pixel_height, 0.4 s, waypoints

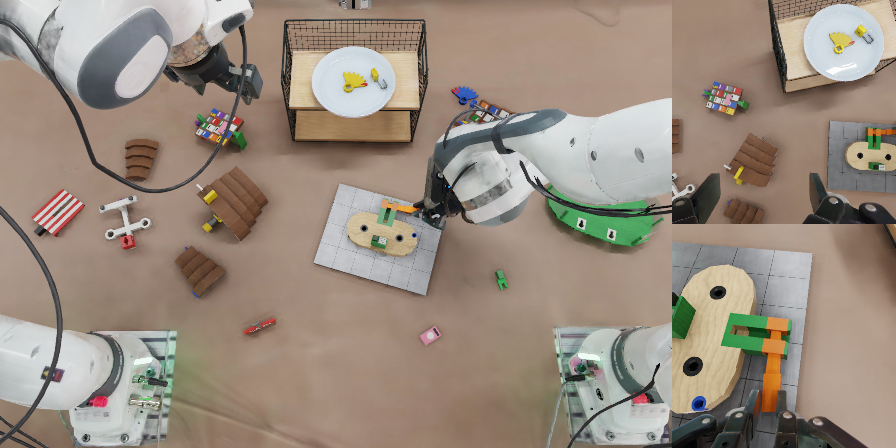R 165 1030 386, -50 86 9, 17 -1 98, 15. L -191 631 434, 3 98 20, 97 2 -23, 70. Camera 1065, -3 95 32, 100 3 0

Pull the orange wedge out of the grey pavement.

R420210036500500500485 L301141425514502494499
